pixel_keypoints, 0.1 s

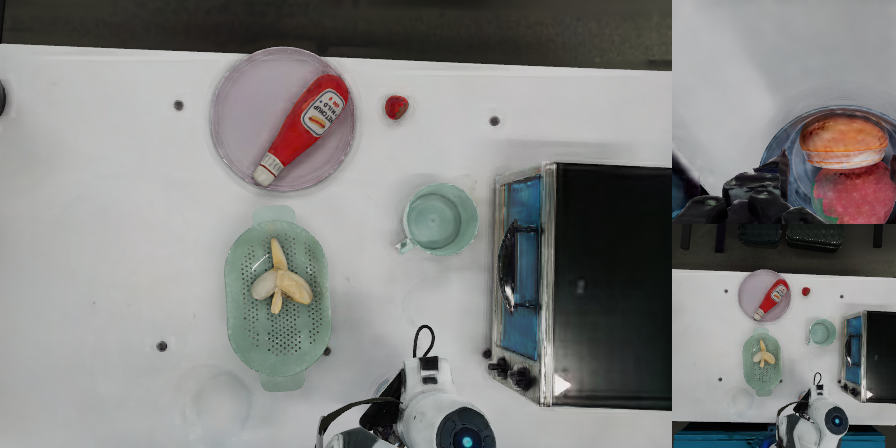R 106 321 992, -10 19 98, 67 -71 20, 63. Camera 1058, 3 -4 -100

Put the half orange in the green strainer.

R574783504542799503574741504
